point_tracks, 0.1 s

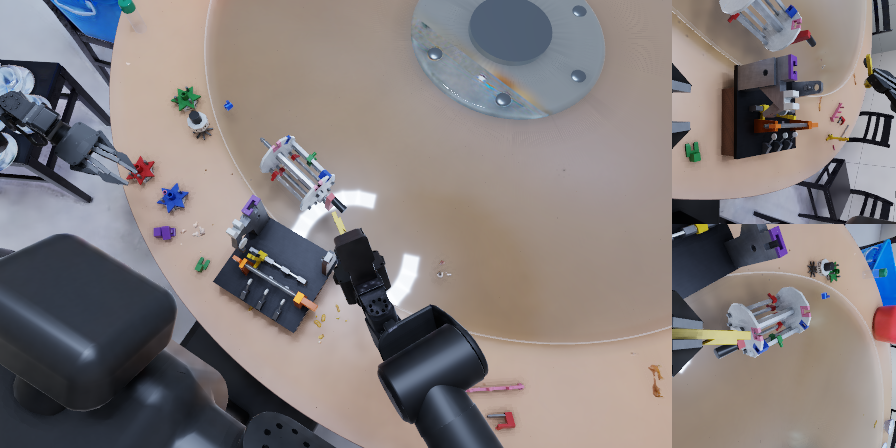R 20 36 756, -24 -52 82, 92 -38 3, 8. L -429 -101 842, 75 54 39, -49 84 -22, 22. Camera 1010, 0 -30 -95
0: (366.6, 286.0, 0.658)
1: (339.6, 246.7, 0.755)
2: (353.8, 240.8, 0.756)
10: (67.1, 138.4, 0.795)
11: (119.7, 183.1, 0.837)
12: (132.2, 166.2, 0.846)

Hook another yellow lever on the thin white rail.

0: (367.1, 285.4, 0.657)
1: (342.2, 245.2, 0.755)
2: (352.3, 241.0, 0.756)
10: (67.8, 137.9, 0.794)
11: (120.1, 183.2, 0.836)
12: (133.1, 165.6, 0.845)
